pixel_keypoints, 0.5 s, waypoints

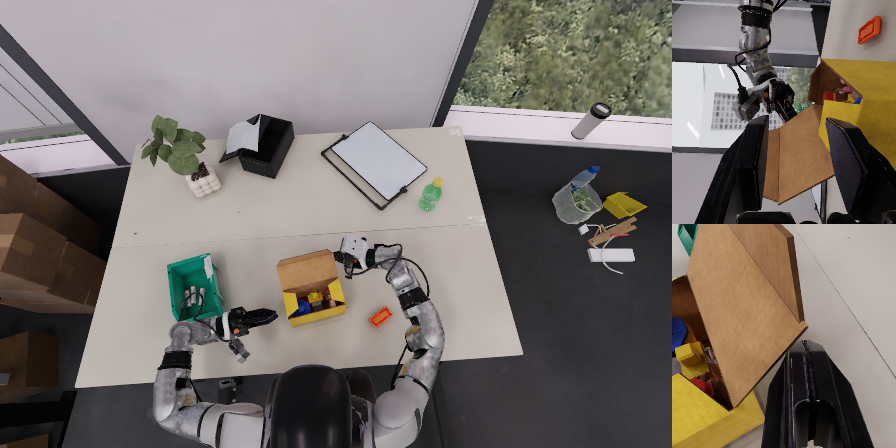R -8 87 911, -85 1 52, 26 -86 43, 0. L -154 220 823, 97 -24 12, 1 47 88, 35. Camera 1002, 0 -43 -90

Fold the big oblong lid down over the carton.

R542573456499574458501563458 L387655499439640503435630496
